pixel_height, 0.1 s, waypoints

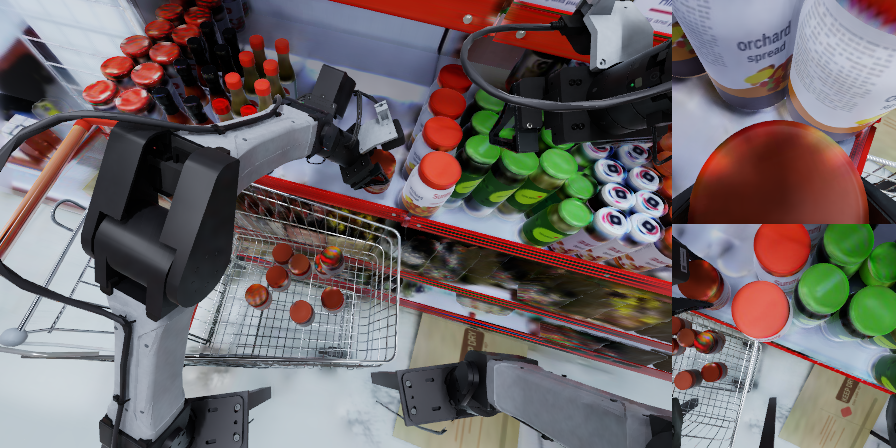R 251 247 252, -5 88 47, 99 -1 12, 98. L 113 479 373, 74 65 15, 20 0 -98, 63. Camera 562, 5 89 45, 100 -5 0

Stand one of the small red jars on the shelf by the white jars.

L389160095506505493477
